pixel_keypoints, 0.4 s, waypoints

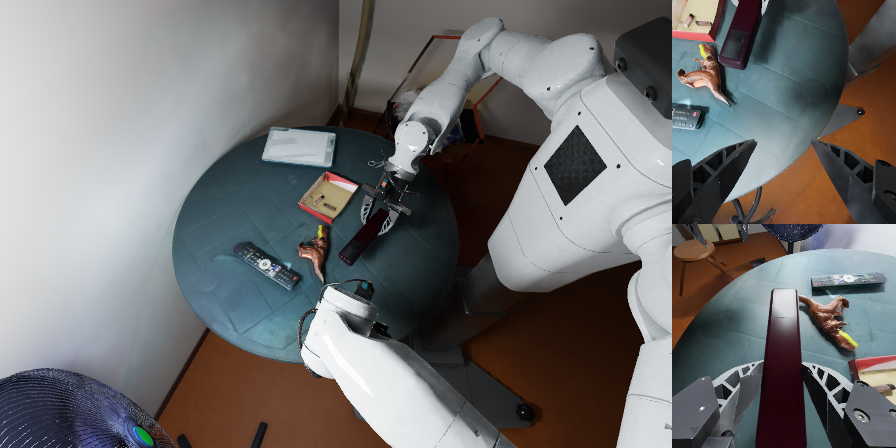R 106 5 803, -36 83 42, -77 -52 37, 47. L 45 208 631, 17 25 95, 90 36 -25, 69. Camera 753, 0 -57 -82

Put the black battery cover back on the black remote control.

R541445470523507478511486481 L513649493540658493500629495
